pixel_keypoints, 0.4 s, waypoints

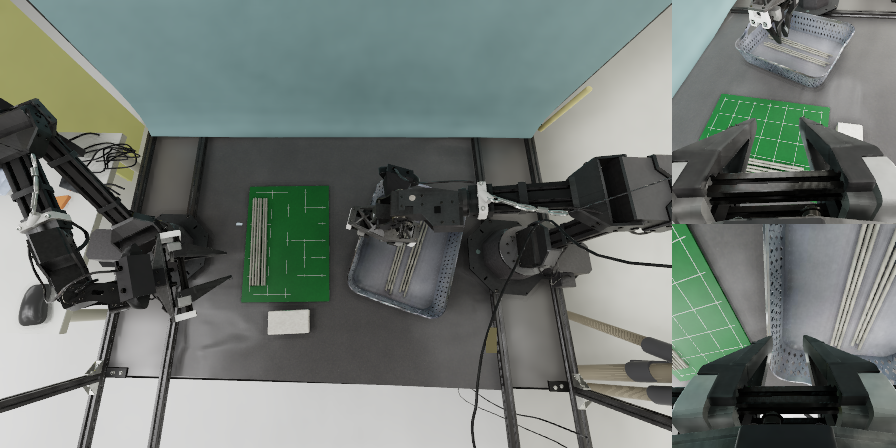R 94 27 690, -8 27 96, 96 27 0, 29. L -213 79 539, 84 -15 52, 26 95 -14, 39. Camera 809, 0 -27 -96

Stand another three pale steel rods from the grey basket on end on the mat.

R576499539554515537575525528 L313587500391587499385537501
